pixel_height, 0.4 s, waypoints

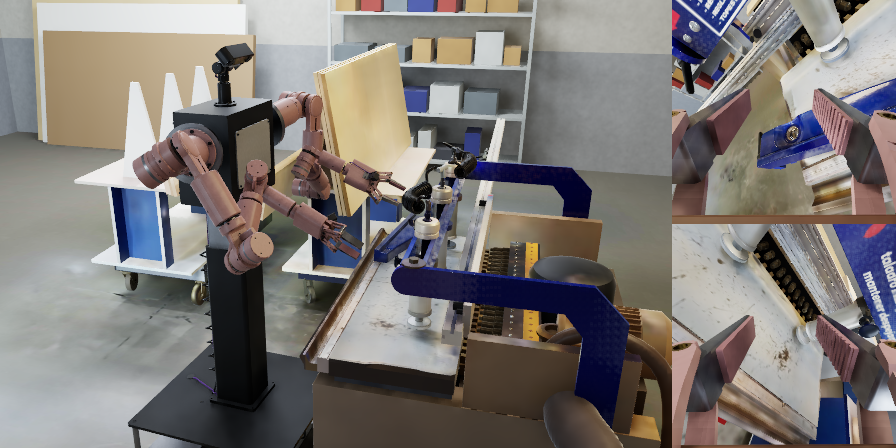R 56 661 1611, 84 44 -32, 13 -73 -67, 55. L 210 655 2072, 90 43 -12, -39 64 -66, 55. Camera 806, 0 34 94, 100 0 0

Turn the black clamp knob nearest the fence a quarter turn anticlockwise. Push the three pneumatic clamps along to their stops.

R379230171480492466501 L401195173515518459501
